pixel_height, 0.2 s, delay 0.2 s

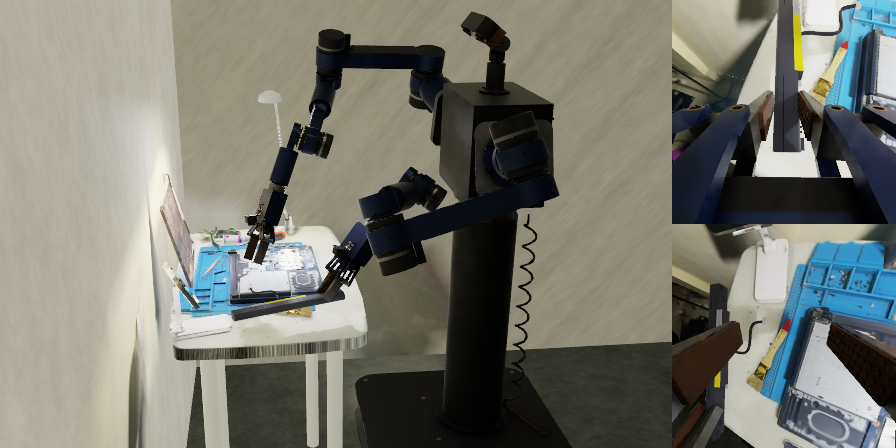R -204 732 1736, -31 88 -37, -38 24 89, 75. L -23 775 1654, -59 77 -26, -40 0 92, 25. Camera 853, 0 34 94, 100 0 0

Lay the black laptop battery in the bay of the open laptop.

R253262121 L324273086500501501475
